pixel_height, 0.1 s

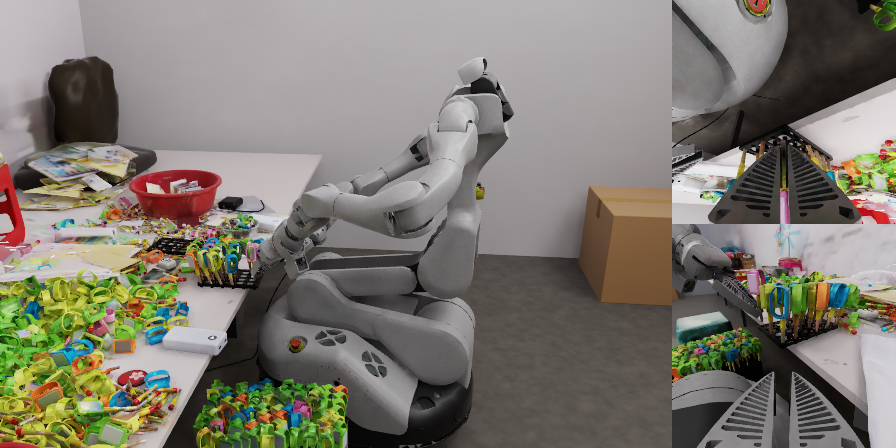R -160 812 1904, -57 40 -72, -78 0 62, 18. L -226 775 1716, -50 71 50, -71 0 -71, 6. Base. Camera 829, 0 34 94, 100 0 0

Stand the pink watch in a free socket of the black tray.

R285259017500500500501 L257275050500500500494 B500500500
